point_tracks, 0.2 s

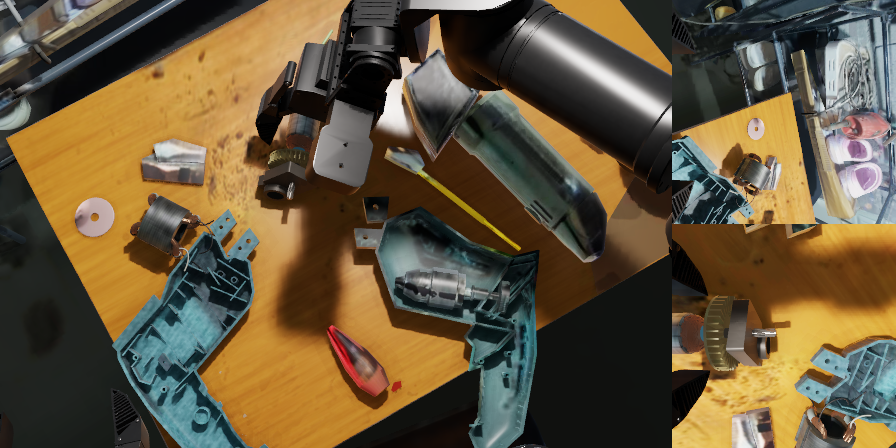R -37 -88 1035, -31 34 89, -94 -26 -22, 60. L -246 154 884, -17 -69 71, 98 -21 4, 94. Camera 1037, 0 -17 -99
0: (336.3, 87.7, 0.929)
1: (336.8, 151.1, 1.044)
2: (265.0, 129.7, 1.026)
10: (58.9, 515.1, 0.799)
11: (125.2, 382.0, 0.886)
12: (-0.7, 409.2, 0.882)

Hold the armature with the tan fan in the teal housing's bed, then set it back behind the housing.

0: (336.1, 88.5, 0.930)
1: (317.4, 146.3, 1.041)
2: (282.8, 135.9, 1.032)
